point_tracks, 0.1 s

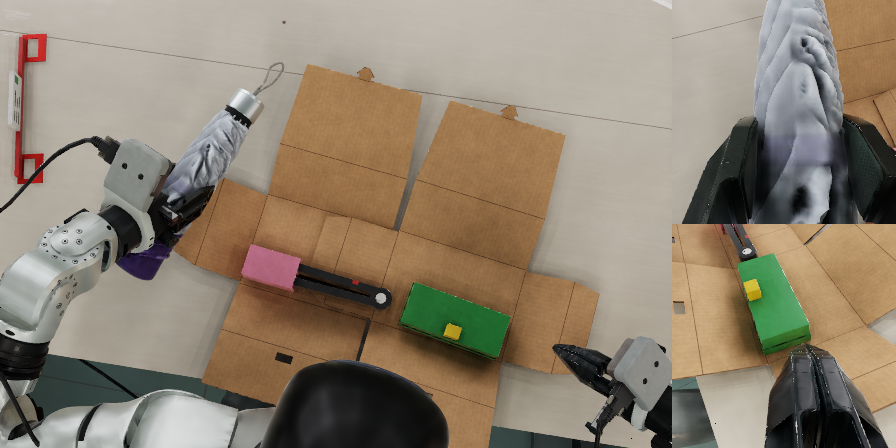R 243 137 820, -70 -39 60, 63 -73 26, 0. L -156 -47 836, 52 -48 71, 82 52 -25, 41. Camera 922, 0 -22 -98
0: (673.8, 414.2, 0.748)
1: (559.8, 360.4, 0.818)
2: (570.3, 345.8, 0.823)
10: (110.6, 235.1, 0.751)
11: (213.1, 195.0, 0.829)
12: (169.3, 166.3, 0.844)

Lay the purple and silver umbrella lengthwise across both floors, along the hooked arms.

0: (687.2, 425.4, 0.757)
1: (580.9, 356.1, 0.824)
2: (593.3, 343.2, 0.828)
10: (134.1, 223.0, 0.754)
11: (230.5, 180.0, 0.828)
12: (217.8, 168.8, 0.834)
